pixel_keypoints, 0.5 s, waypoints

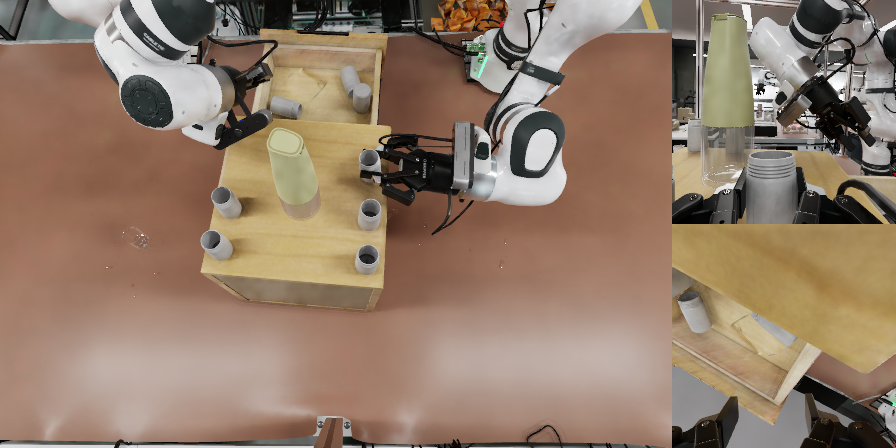R -173 -295 842, 22 -37 90, -87 34 35, 60. L 58 -112 745, -99 -12 -2, 11 -94 31, 41. Camera 1046, -2 -34 -94

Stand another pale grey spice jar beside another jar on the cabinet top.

R424271531445275553420310525 L598425478535402457534418473
